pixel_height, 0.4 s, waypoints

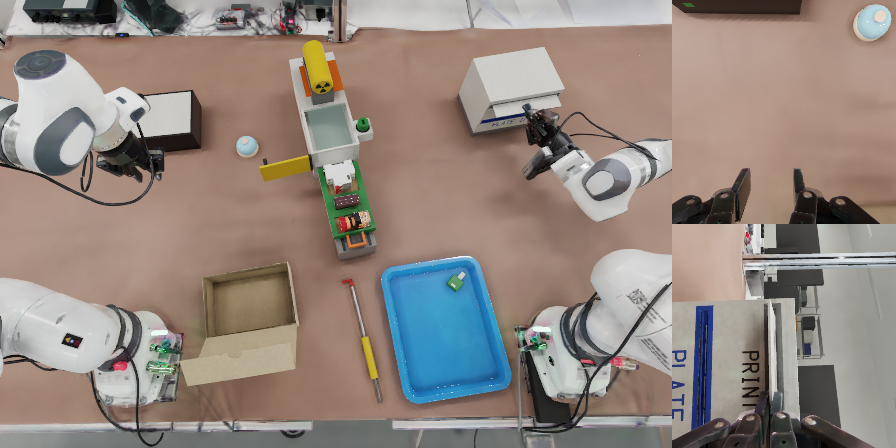R 510 908 675, -43 -1 90, 0 -100 -1, 3. L -432 797 418, 0 100 1, 99 0 14, 34. Camera 1053, -1 94 35, 100 1 0

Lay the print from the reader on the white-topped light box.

R531116146499499499497 L137165307521560498499
